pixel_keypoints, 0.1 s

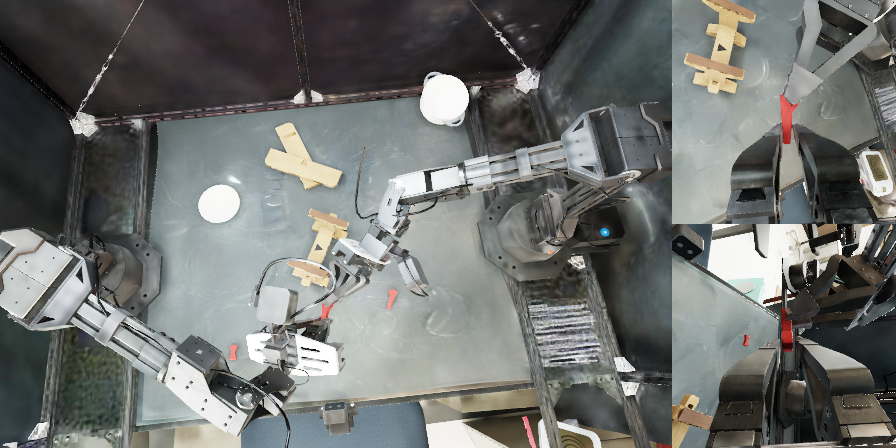R -9 129 682, -53 84 11, -45 -17 -88, 12. L -23 164 673, 41 -28 87, 90 1 -43, 8. Camera 923, -2 -31 -95

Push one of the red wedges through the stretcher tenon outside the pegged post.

R533525499497614492492614508 L448709500491648503481647498
